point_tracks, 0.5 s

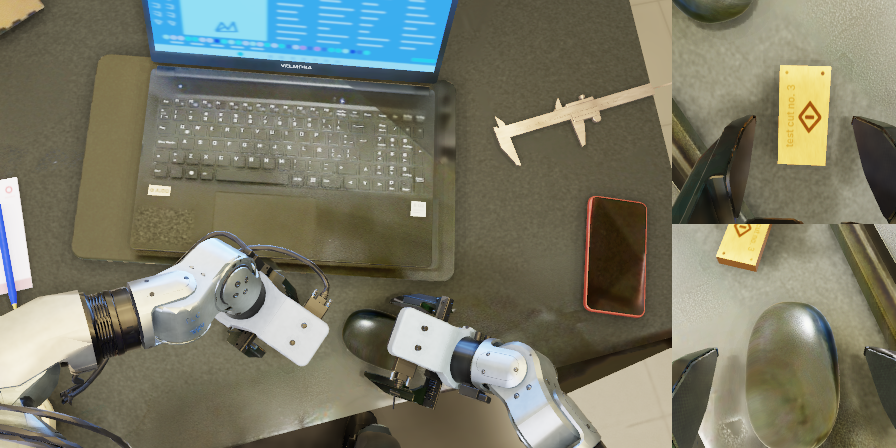R 58 131 812, -71 -9 70, 36 -90 25, 81. L -69 119 814, 24 43 87, -57 79 -24, 56. Camera 857, 7 -23 -97
0: (476.2, 363.1, 0.728)
1: (371.4, 381.4, 0.799)
2: (402.0, 297.8, 0.824)
10: (237.7, 291.3, 0.709)
11: (255.7, 355.7, 0.805)
12: (294.7, 301.1, 0.823)

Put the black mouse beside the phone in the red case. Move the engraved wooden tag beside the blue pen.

0: (472.1, 364.2, 0.746)
1: (370.1, 381.5, 0.818)
2: (400.8, 299.5, 0.843)
10: (238.7, 295.0, 0.724)
11: (256.6, 357.9, 0.819)
12: (294.6, 304.9, 0.837)
